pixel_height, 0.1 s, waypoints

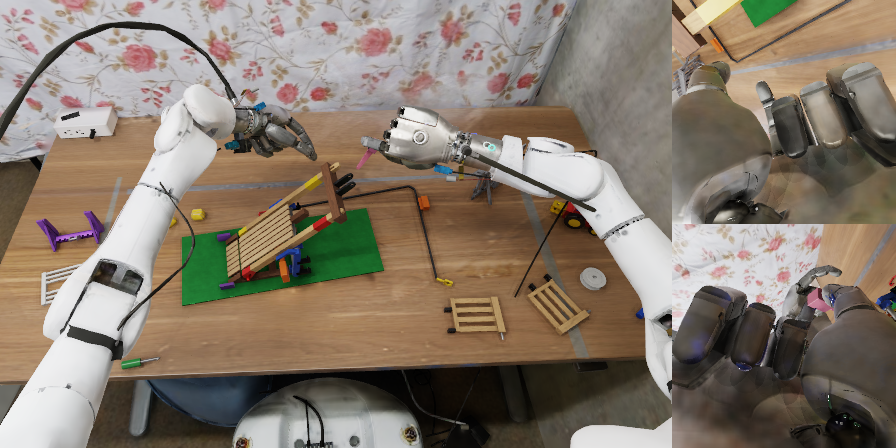R 74 614 596, -42 61 67, 75 65 -13, 11, tips -39 -155 235, -39 -176 238, -19 -147 138, 2 -149 134, 22 -157 126. L -52 699 653, 60 73 -33, -18 53 83, 30, tips -73 148 226, -72 189 227, -35 155 127, -17 158 124, 2 165 116. Camera 896, 0 83 56, 100 0 0

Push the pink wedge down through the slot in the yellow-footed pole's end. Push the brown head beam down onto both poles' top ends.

R364142291524482469489t500500500i500500500m500500500r500500500l500500500 L312153199502500500499i499502500
